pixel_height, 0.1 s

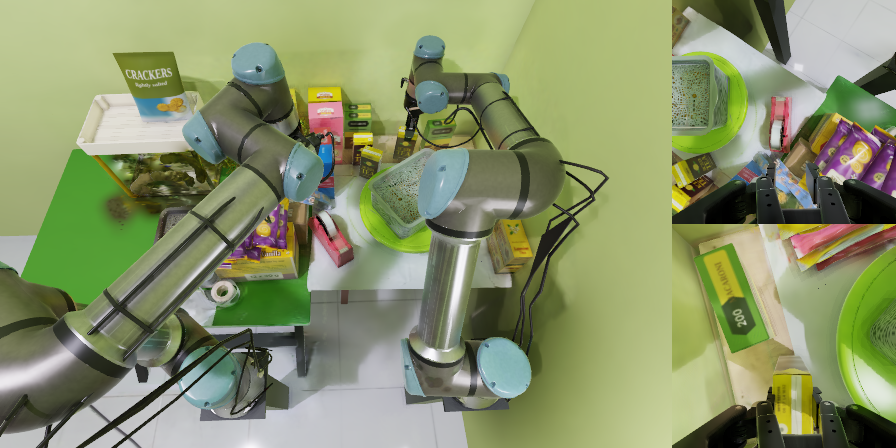R 234 884 818, 0 100 0, -24 0 -97, 37. L -87 670 494, 12 99 4, -81 12 -57, 35. Camera 1013, 0 88 48, 100 1 0

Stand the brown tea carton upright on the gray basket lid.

R409133132501500500481 L300175343500500500501
